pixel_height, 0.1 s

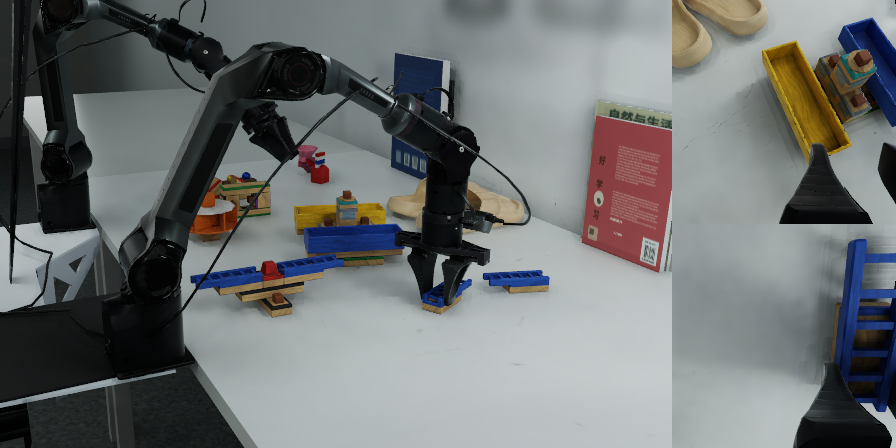R 153 429 1018, 0 100 -1, 81 0 -58, 31. L -81 294 1332, 64 74 -19, -23 -5 -97, 38. Camera 451, 0 30 95, 100 -1 0

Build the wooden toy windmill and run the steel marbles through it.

R437283038500497500469 L288153157500500500499
